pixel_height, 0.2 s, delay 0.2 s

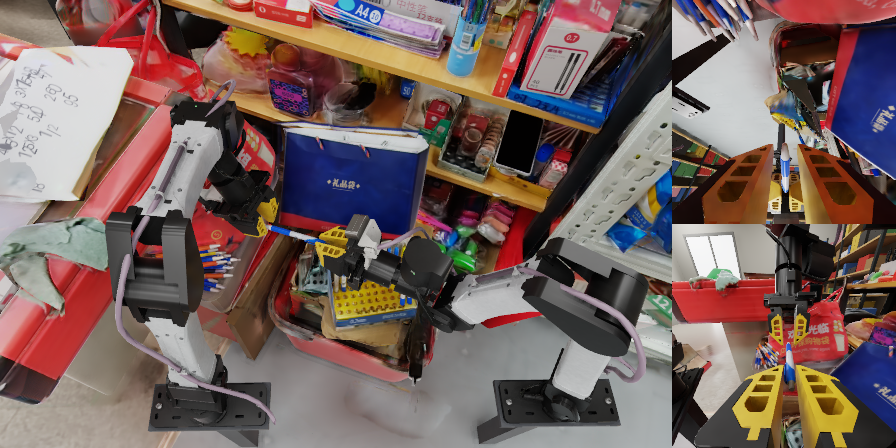R -22 774 394, -91 0 42, 42 0 91, 11. L -129 796 445, 37 91 -19, 42 2 91, 22. Camera 959, 0 87 49, 100 0 0

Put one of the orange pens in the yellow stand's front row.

R346251201493493470489 L254224165520536504501
